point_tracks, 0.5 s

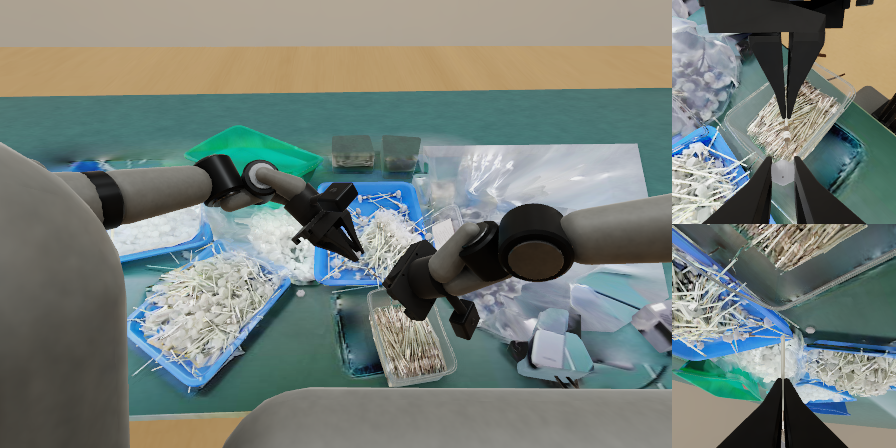R 88 100 546, -41 26 88, -58 67 -47, 1. L 31 47 548, 71 70 12, -58 67 -46, 13. Base. Camera 621, 0 -70 -72
0: (438.6, 275.9, 0.441)
1: (392.3, 280.0, 0.551)
2: (386.0, 289.6, 0.542)
10: (302.5, 201.4, 0.534)
11: (349.1, 259.8, 0.541)
12: (360.3, 245.5, 0.556)
base: (0.000, 0.000, 0.000)

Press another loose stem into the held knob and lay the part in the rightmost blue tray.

0: (438.7, 275.9, 0.441)
1: (392.1, 280.2, 0.551)
2: (386.0, 289.4, 0.542)
10: (305.0, 204.2, 0.532)
11: (352.6, 261.6, 0.540)
12: (362.0, 249.5, 0.553)
base: (0.000, 0.000, -0.001)
